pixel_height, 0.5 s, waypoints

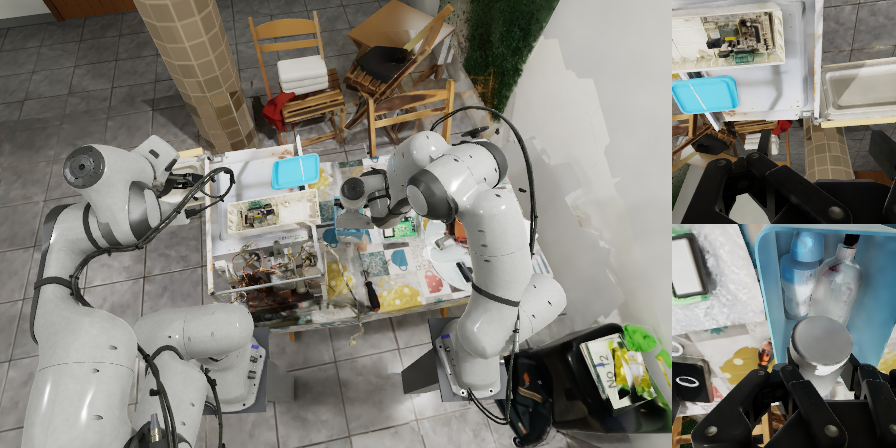R 45 1188 710, 2 92 38, -100 0 5, 43. L -400 737 507, 0 87 49, -100 3 -6, 88. Camera 1330, -2 88 47, 100 2 0

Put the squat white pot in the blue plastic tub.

R352209095503499498460
